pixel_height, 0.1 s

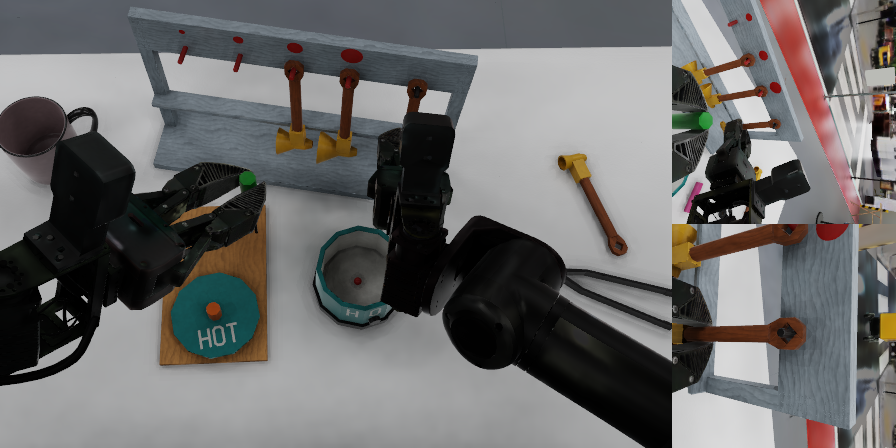R 113 761 463, 7 48 87, 100 1 -9, 13. L -62 597 306, 61 45 65, 73 -2 -68, 15. Camera 865, 3 91 41, 100 -3 0

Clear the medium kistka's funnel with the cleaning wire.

R406146108500500500487 L249186268500500500485
